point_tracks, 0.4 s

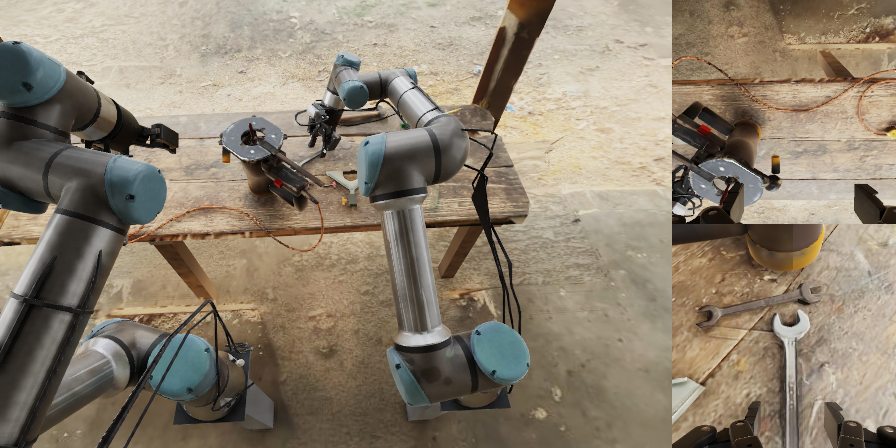R -64 -252 1264, -33 71 62, -62 -66 42, 56. L -366 -148 734, 0 8 100, -100 4 0, 88. Camera 947, 0 -54 -84
0: (328.2, 118.9, 1.189)
1: (323.9, 156.5, 1.248)
2: (310.5, 143.8, 1.280)
10: (115.2, 129.0, 0.614)
11: (124.2, 150.4, 0.734)
12: (178.5, 148.5, 0.734)

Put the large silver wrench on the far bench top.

0: (328.6, 121.0, 1.196)
1: (324.4, 158.4, 1.255)
2: (311.0, 145.7, 1.287)
